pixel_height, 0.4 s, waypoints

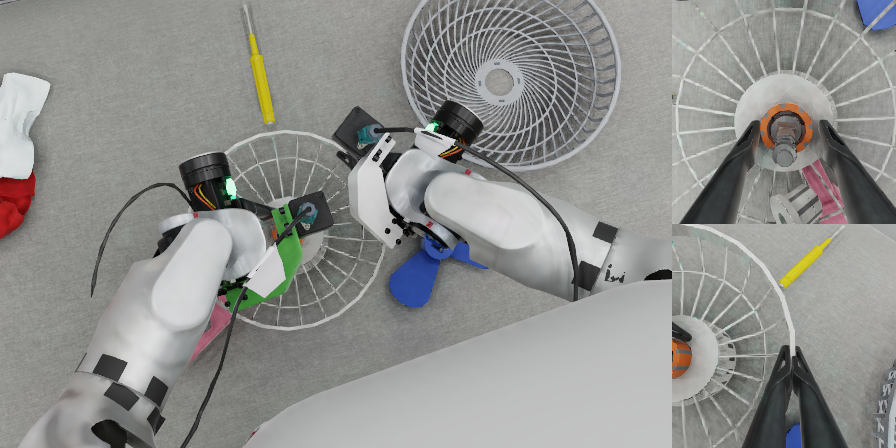R 11 715 215, -58 65 50, 59 -8 80, 3. L -46 738 141, 44 86 26, 33 11 -94, 41. Camera 797, 0 98 20, 100 0 0

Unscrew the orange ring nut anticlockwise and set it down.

R348153082500500500497 L286236059500499500485
